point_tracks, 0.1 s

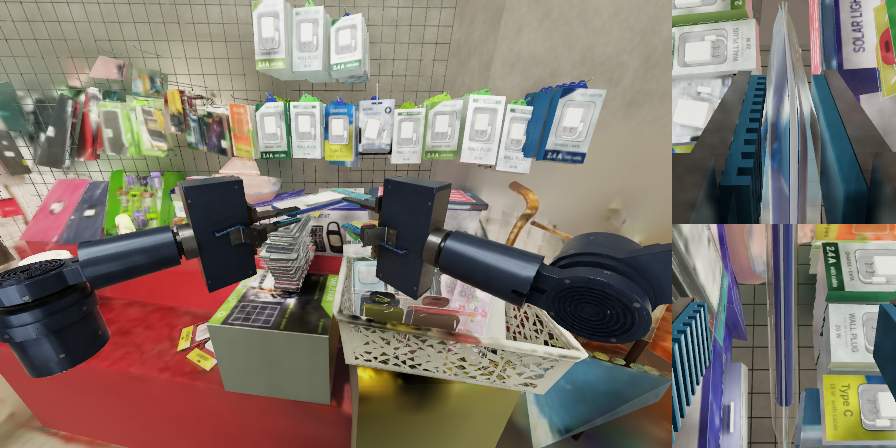R 25 -18 412, -65 -29 70, 1 -93 -37, 45. L -79 -16 417, 76 -24 60, 0 92 38, 12. Base. Camera 690, 0 -93 -38
0: (407.7, 235.8, 0.329)
1: (349.0, 230.7, 0.425)
2: (350.3, 196.7, 0.400)
10: (222.8, 232.7, 0.345)
11: (293.2, 223.4, 0.423)
12: (291.9, 206.7, 0.411)
base: (0.000, 0.000, 0.000)

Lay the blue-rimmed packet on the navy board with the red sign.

0: (404.0, 234.3, 0.333)
1: (346.7, 229.4, 0.429)
2: (347.9, 195.7, 0.405)
10: (222.8, 232.8, 0.345)
11: (292.9, 220.4, 0.421)
12: (292.1, 209.8, 0.413)
